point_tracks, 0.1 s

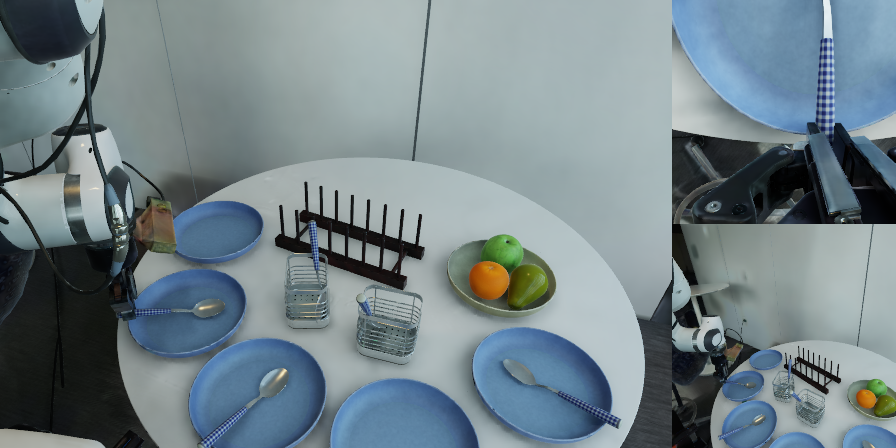R -369 154 889, -2 83 55, 32 53 -78, 14. Camera 710, 0 -80 -60
0: (113.6, 256.9, 0.823)
1: (128.8, 304.2, 0.902)
2: (128.8, 317.0, 0.876)

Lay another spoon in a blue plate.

0: (111.9, 252.3, 0.815)
1: (127.3, 297.2, 0.901)
2: (127.3, 316.0, 0.862)
